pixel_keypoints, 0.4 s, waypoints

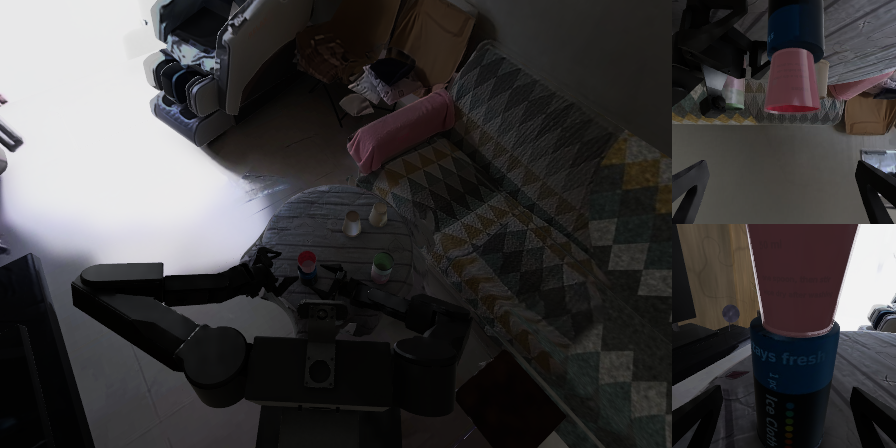R -64 186 1246, -91 -36 20, 41 -79 46, 86. L -153 132 1095, 68 -14 72, -59 -69 42, 99. Camera 1234, 0 -51 -86

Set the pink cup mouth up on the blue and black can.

R525608469485609466499565473 L418578500440541501462586498
